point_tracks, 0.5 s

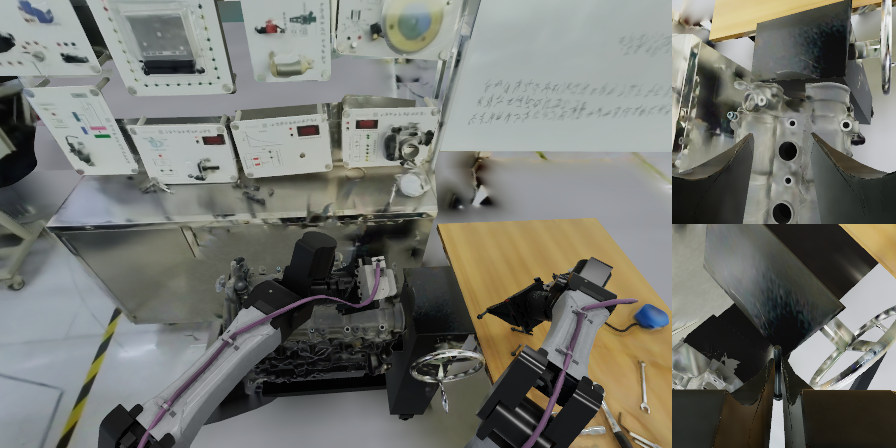R 367 196 790, -20 14 97, 43 90 -4, 5. L 72 132 704, 84 5 54, 14 94 -30, 42. Camera 888, -1 -70 -72
0: (534.4, 314.9, 0.673)
1: (492.3, 303.7, 0.790)
2: (497.1, 313.5, 0.789)
10: (321.0, 291.7, 0.639)
11: (373.7, 303.2, 0.695)
12: (368.6, 273.2, 0.713)

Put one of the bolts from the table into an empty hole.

0: (514.4, 301.4, 0.655)
1: (471.9, 286.6, 0.769)
2: (473.2, 295.3, 0.770)
10: (336.8, 282.5, 0.649)
11: (391.6, 299.1, 0.688)
12: (391.3, 268.1, 0.699)
